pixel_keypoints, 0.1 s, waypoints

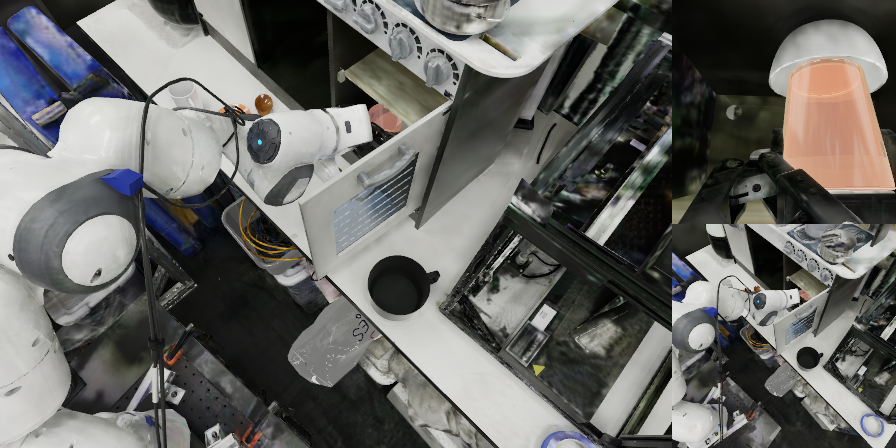R 103 -207 910, 63 -24 74, -67 -65 36, 70. Camera 848, -3 -44 -90

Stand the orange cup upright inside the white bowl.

R528357550567360554550340537
